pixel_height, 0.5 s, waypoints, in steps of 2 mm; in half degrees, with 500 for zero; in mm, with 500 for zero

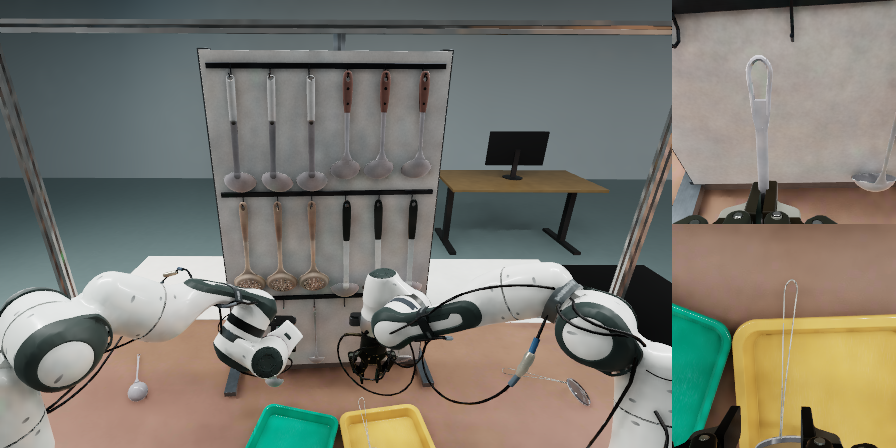R 100 837 835, -6 100 -1, 99 6 11, 42. L -187 801 940, -10 55 83, 99 7 8, 6. Camera 1057, 0 38 92, 100 0 0

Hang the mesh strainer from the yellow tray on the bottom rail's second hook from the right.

R366387085495505494501 L280337123507502492494
